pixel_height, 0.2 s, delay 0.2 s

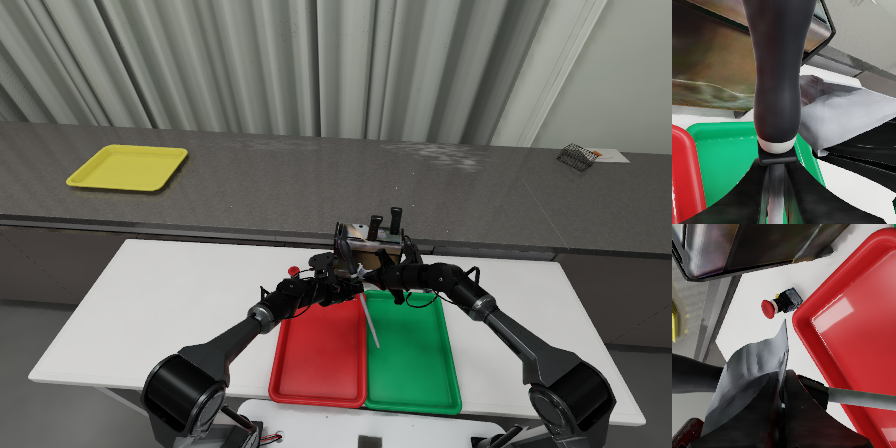R 91 662 453, -64 63 44, 39 76 -52, 0. L 57 688 441, 67 52 52, 72 -62 -30, 10. Camera 894, 1 72 70, 100 -1 0

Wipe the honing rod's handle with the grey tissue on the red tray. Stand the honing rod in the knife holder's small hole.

R369277233500499500499 L356286206500500500490
